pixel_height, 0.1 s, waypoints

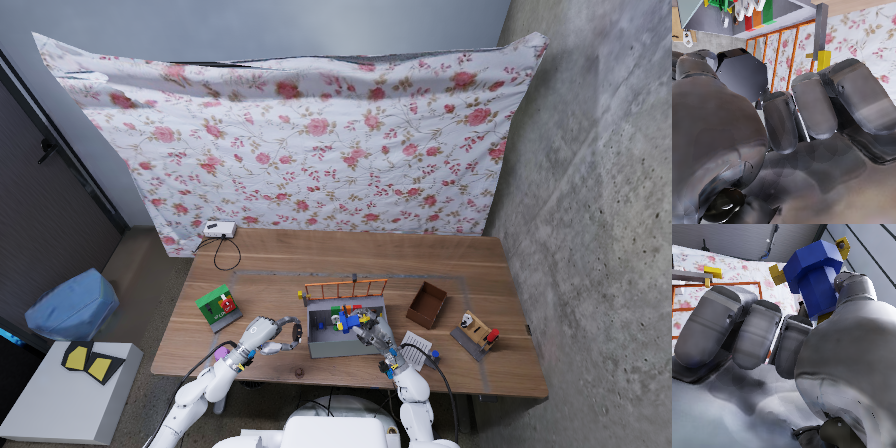R 41 1002 461, -89 -46 -3, 13 -19 -97, 33, tips -53 -140 234, -51 -183 235, -22 -137 133, -3 -139 130, 16 -145 125. L -151 1087 465, 68 67 29, 6 -45 89, 50, tips -80 134 222, -81 198 222, -35 144 124, -15 144 123, 4 153 118. Camera 1332, -1 76 65, 100 2 0

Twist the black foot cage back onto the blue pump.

R354323330501500500467t500500500i500500500m500500500 L312331285504499463453i500500500m500500500
